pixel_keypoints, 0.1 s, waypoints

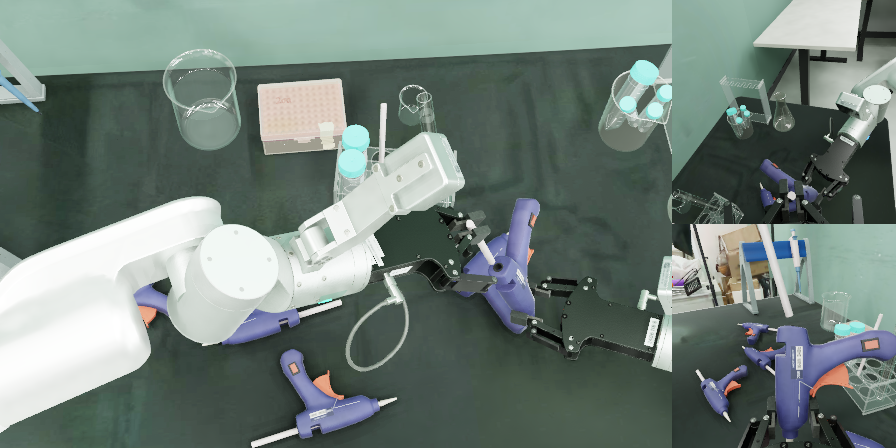R 206 86 969, -92 -24 31, 36 -84 41, 30. L 120 4 790, 81 -16 57, 42 83 -36, 6. Camera 1071, 0 -44 -90

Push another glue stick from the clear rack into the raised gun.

R804667500688632507692608494 L534545506646522507636494504
